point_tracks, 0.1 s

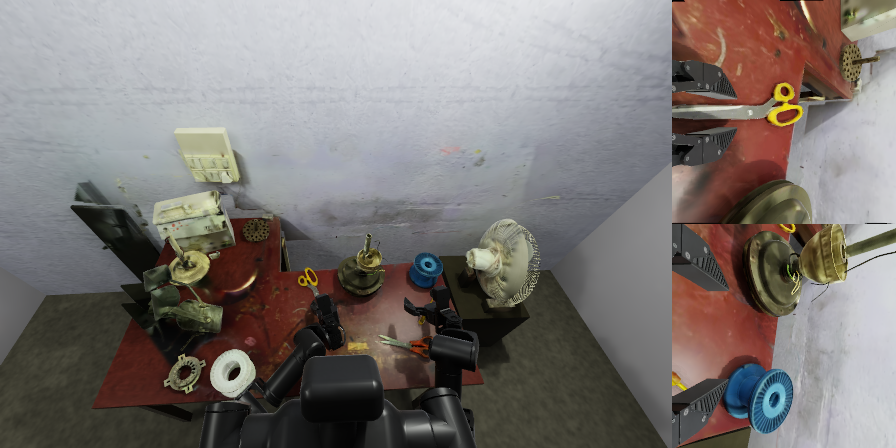R 324 287 1139, -25 -19 95, 96 -20 21, 108. L -69 337 1216, -28 -13 95, 94 -24 25, 39. Camera 1160, 3 -66 -75
0: (433.1, 309.1, 1.025)
1: (401.7, 298.9, 1.125)
2: (429.9, 290.8, 1.152)
10: (327.0, 313.9, 1.102)
11: (326.5, 299.8, 1.224)
12: (313.5, 304.0, 1.209)

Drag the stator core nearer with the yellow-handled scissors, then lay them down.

10: (327.1, 314.9, 1.108)
11: (326.4, 300.8, 1.229)
12: (313.7, 304.9, 1.215)
